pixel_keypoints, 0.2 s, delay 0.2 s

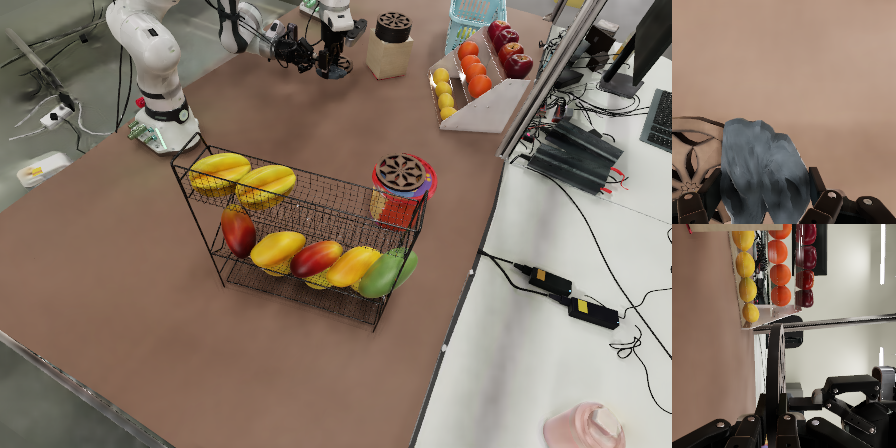R -58 -586 1308, 91 37 -19, 6 -58 -81, 10. L -20 -523 1240, -7 58 81, -41 72 -55, 75. Camera 871, 6 -58 -81

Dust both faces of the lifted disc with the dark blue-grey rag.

R455245500484262497484255504 L501222539495278546502267527
